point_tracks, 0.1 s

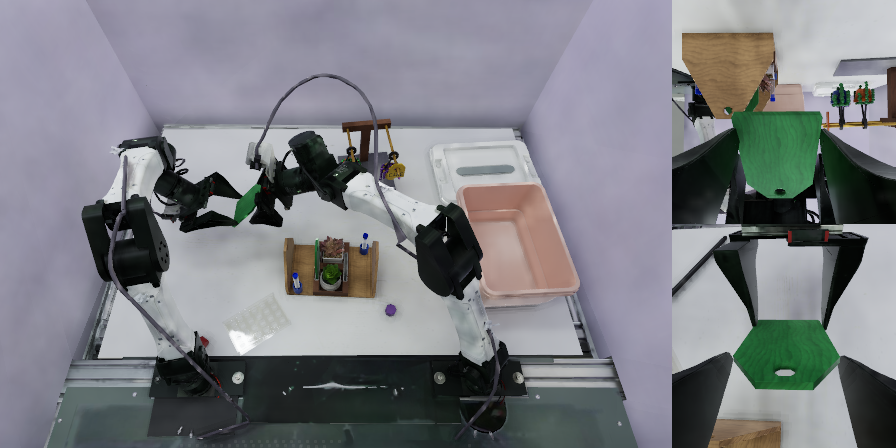R -178 -51 922, -93 18 33, 3 -84 53, 91. L -241 -32 959, 60 42 67, 2 -86 52, 72. Camera 948, 0 -52 -86
0: (305.1, 190.5, 0.882)
1: (253.8, 222.4, 0.893)
2: (260.3, 182.0, 0.952)
10: (189.9, 185.3, 0.878)
11: (236.1, 194.3, 0.983)
12: (230.1, 227.1, 0.936)

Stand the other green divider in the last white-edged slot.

0: (302.8, 187.1, 0.872)
1: (250.0, 218.4, 0.881)
2: (256.6, 177.0, 0.938)
10: (189.8, 185.3, 0.878)
11: (234.7, 201.3, 0.973)
12: (231.4, 219.5, 0.946)
